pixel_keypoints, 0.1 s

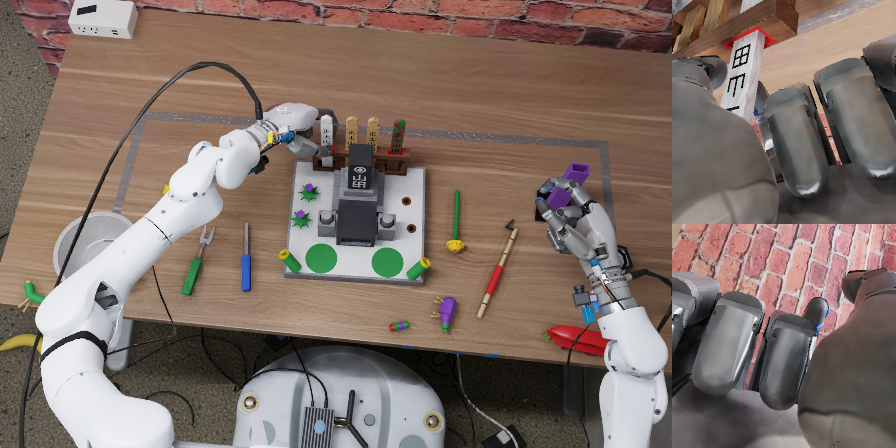R 334 -46 1141, -86 -51 -4, -37 67 -65, 19, tips -22 -149 237, -19 -173 237, -2 -142 143, 18 -144 136, 36 -150 126. L -9 -163 1383, 50 37 79, 5 -92 40, 19, tips -43 149 229, -42 173 229, -14 143 136, 7 145 130, 26 152 122. Camera 1352, 0 -38 -92

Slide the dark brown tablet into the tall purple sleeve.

R766514500706445501702470499t500499500i500501500 L463332499496362500495391498t500500500i500500500
